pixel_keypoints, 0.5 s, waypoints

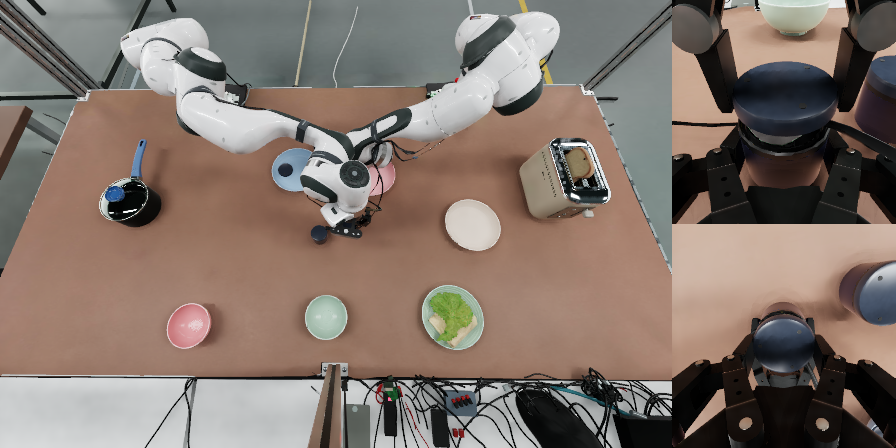R 44 1 921, 0 33 95, -98 -17 7, 59. L 45 23 966, -16 99 4, -98 -17 8, 60. Camera 940, -1 -33 -94

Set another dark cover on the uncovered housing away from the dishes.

R514484509521504508503500507 L517461500504506499521511501
